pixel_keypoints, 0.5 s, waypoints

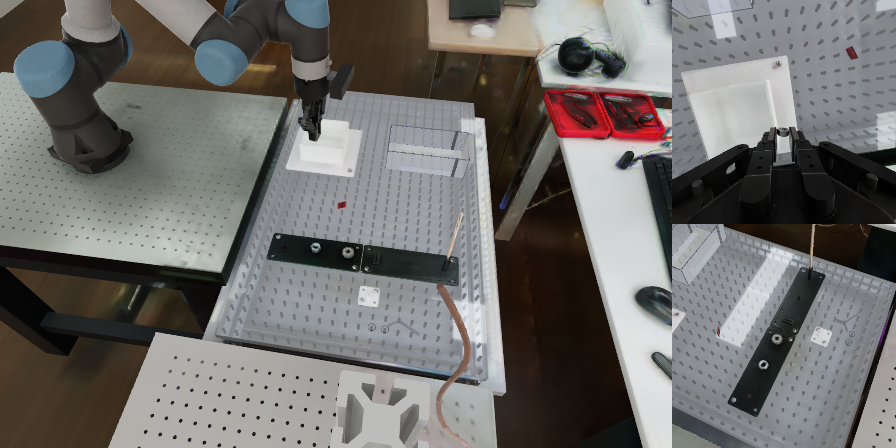R -49 -215 984, 0 62 79, -29 75 -59, 14. Camera 751, 0 -62 -78

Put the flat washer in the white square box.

R485311602488367588487374597
